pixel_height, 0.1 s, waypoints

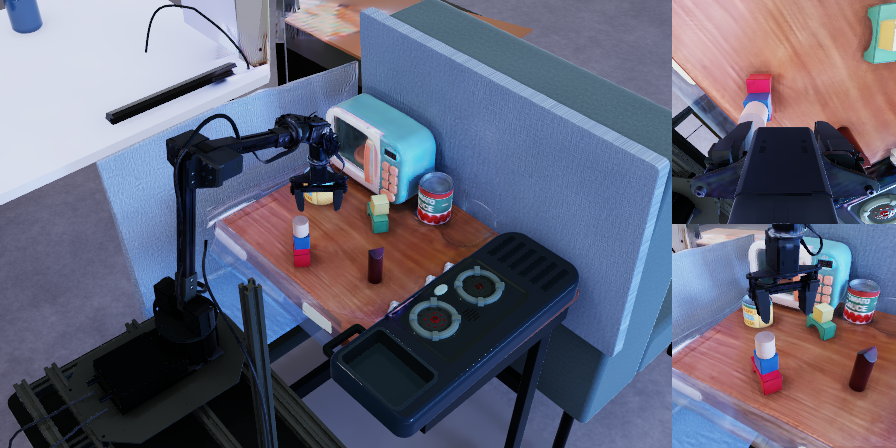R -36 932 1086, -2 100 -2, 100 2 7, 56. Camera 1058, 0 67 74, 100 1 0

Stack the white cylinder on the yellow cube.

R304204124501498499501
